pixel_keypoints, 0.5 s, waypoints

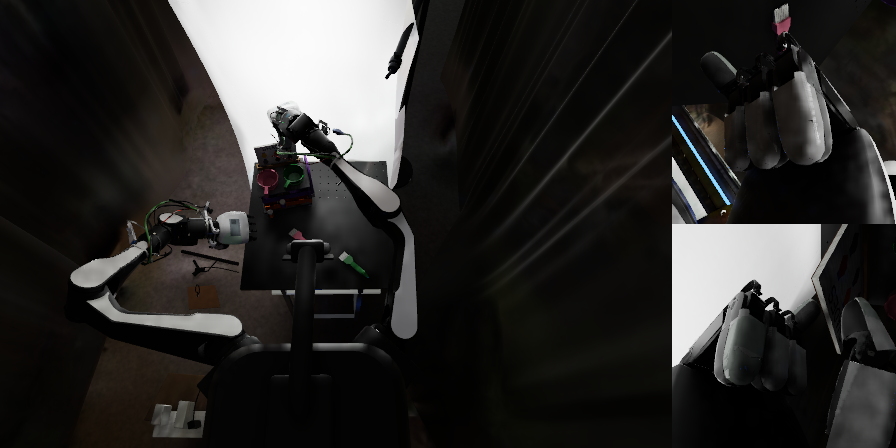R -161 -253 1178, -45 54 71, 28 84 -46, 21, tips 37 95 69, 37 48 74, 23 74 6, 39 72 -7, 54 70 -19. L -313 55 1179, 1 69 72, 97 -19 17, 34, tips 34 -104 75, 36 -44 77, 19 -74 13, 34 -73 -1, 48 -73 -14. Camera 1163, -1 -46 -89

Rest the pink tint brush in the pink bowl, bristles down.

R492377447472400457483420471t500501500i500499500 L434486513446518520433528516t500500500i500499500l500500500
